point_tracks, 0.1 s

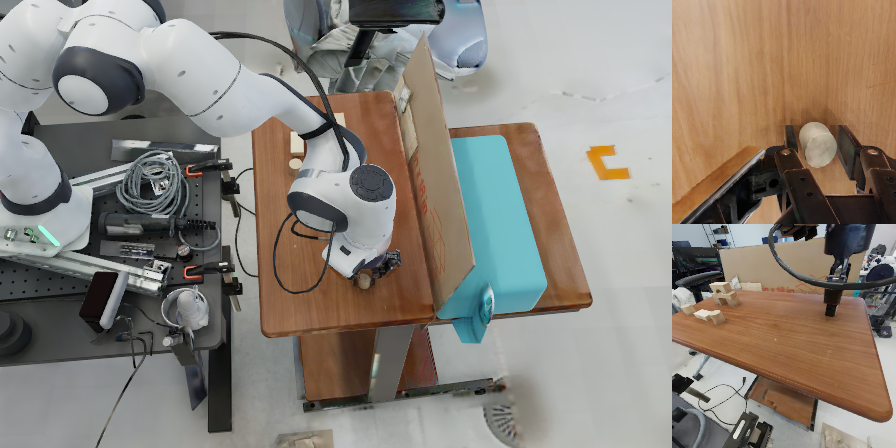R 56 111 1336, 1 51 86, 100 -4 2, 34. Camera 1226, 0 -51 -86
0: (365.8, 250.4, 1.233)
1: (350.4, 279.6, 1.336)
2: (377.2, 278.4, 1.337)

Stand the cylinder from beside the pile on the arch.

0: (366.3, 250.4, 1.232)
1: (359.4, 279.4, 1.335)
2: (369.3, 278.9, 1.335)
